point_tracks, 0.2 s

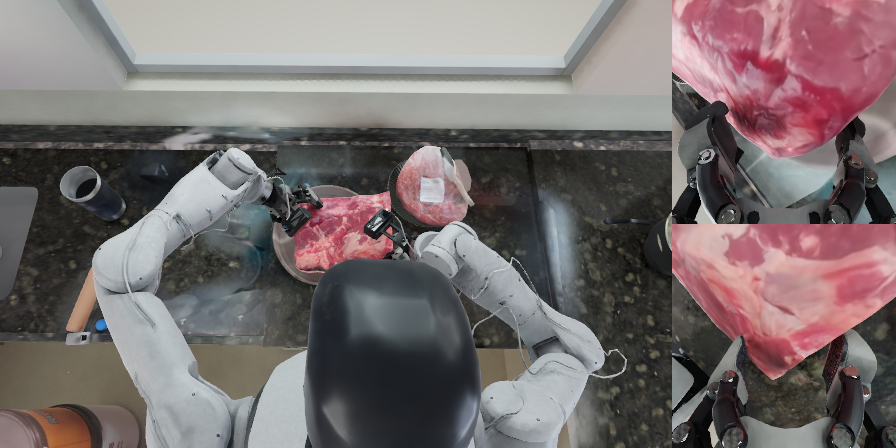R 130 76 1082, -42 9 90, 66 -65 37, 72. L -76 -24 1121, 65 36 67, -66 70 27, 90. Camera 1164, -1 -35 -94
0: (415.5, 252.6, 0.974)
1: (376.1, 266.9, 1.065)
2: (398.8, 242.0, 1.100)
10: (272.3, 196.2, 1.040)
11: (293.2, 229.5, 1.136)
12: (320.5, 199.7, 1.107)

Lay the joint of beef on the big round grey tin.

0: (400.4, 247.8, 0.970)
1: (361.2, 262.7, 1.058)
2: (381.8, 237.5, 1.093)
10: (270.2, 192.4, 1.033)
11: (294.8, 225.5, 1.124)
12: (319.7, 196.6, 1.092)
